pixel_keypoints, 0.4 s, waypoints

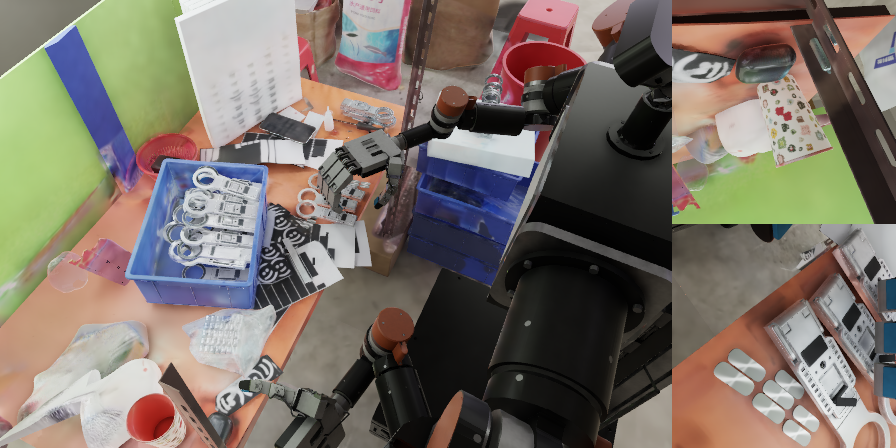R 68 -58 1303, -4 71 71, 99 9 -3, 75, tips -101 -53 143, -123 -145 145, -94 -160 142, -66 -176 139. L -167 338 858, -84 -14 52, -33 90 -29, 144, tips -105 35 147, -157 204 127, -127 222 126, -95 234 127. Camera 1039, 0 -59 -80

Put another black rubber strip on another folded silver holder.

R532412501508463501548468500t500501500i496495500m497495500r496494500 Lt500500500i500500500
